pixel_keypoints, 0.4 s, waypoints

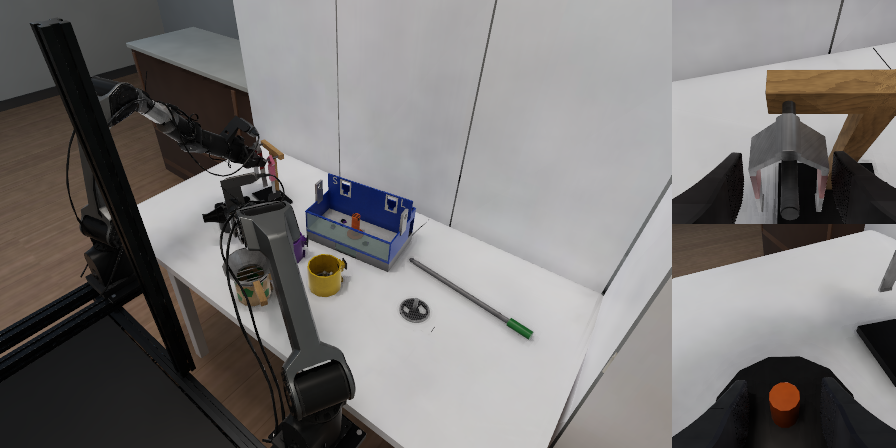R -291 -50 1176, -37 -21 91, 92 -24 31, 43. L -231 -195 1252, 65 14 75, 60 51 -62, 53. Camera 764, 0 -78 -63

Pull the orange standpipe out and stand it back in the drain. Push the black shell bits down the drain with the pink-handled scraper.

R405485488385477488410468490 L388385500430410498416393502
